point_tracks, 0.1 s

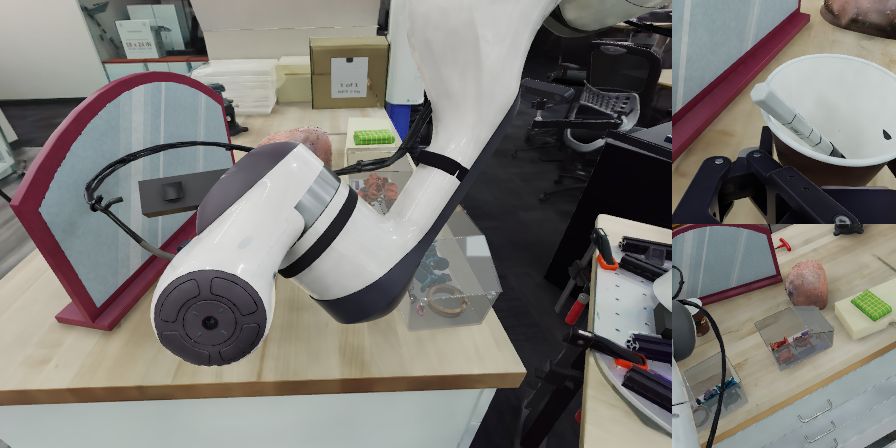R -159 19 540, -24 -13 96, 96 -17 21, 78. Camera 393, -1 -83 -56
0: (233.2, 250.7, 0.424)
1: (206.2, 241.1, 0.529)
2: (268.0, 230.4, 0.550)

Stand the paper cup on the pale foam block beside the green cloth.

0: (232.8, 224.4, 0.410)
1: (205.6, 219.7, 0.516)
2: (269.4, 209.8, 0.536)
